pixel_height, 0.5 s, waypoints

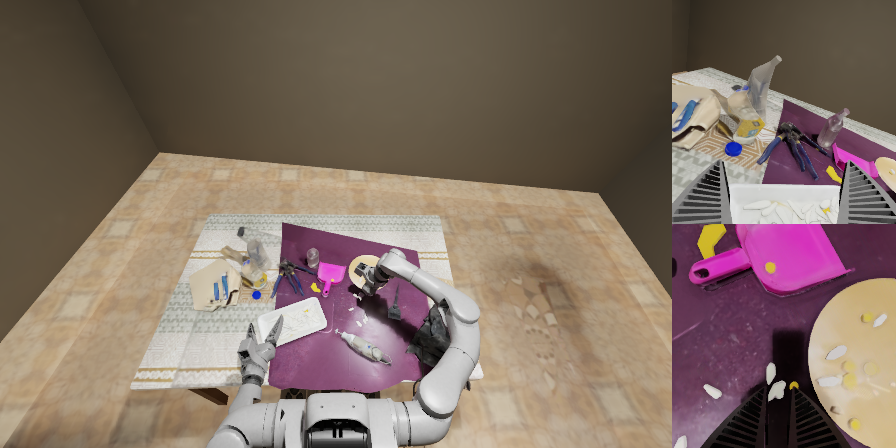R 162 1248 611, -19 97 13, 59 1 81, 22. L -239 1106 414, -2 36 93, 94 -32 14, 119. Camera 1289, 2 77 64, 100 -3 0

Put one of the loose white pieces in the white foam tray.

R355293020500499499500 L266322183500500500499
